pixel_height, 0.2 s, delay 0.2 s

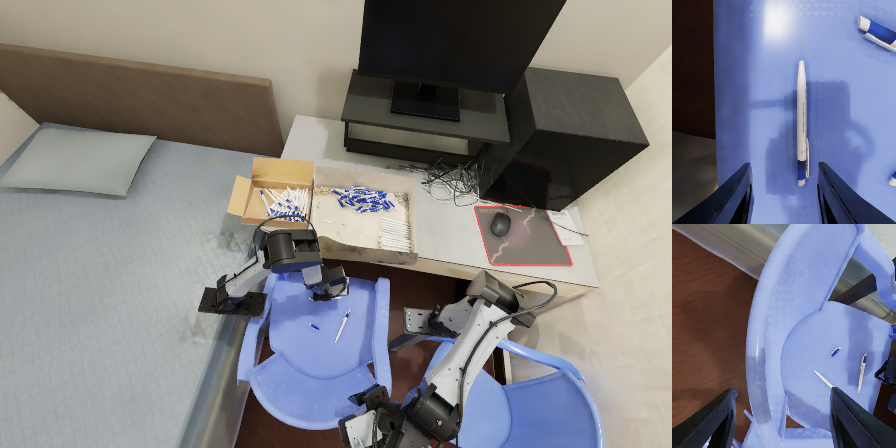R 66 800 -65, -57 82 2, -30 -23 92, 60. L -19 1125 318, 16 98 12, 1 12 -99, 41. Camera 1210, 2 87 48, 100 -2 0

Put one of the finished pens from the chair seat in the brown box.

R357413406500500499501 L323295056492499500499
